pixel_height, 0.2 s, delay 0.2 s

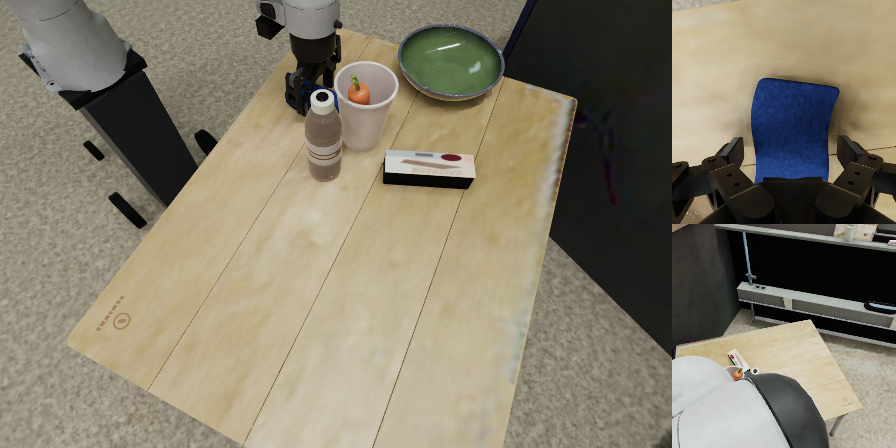R -37 520 543, 0 100 0, 53 0 85, 83. Camera 542, 0 89 45, 100 0 0

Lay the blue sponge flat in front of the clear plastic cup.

R316090040500500500501
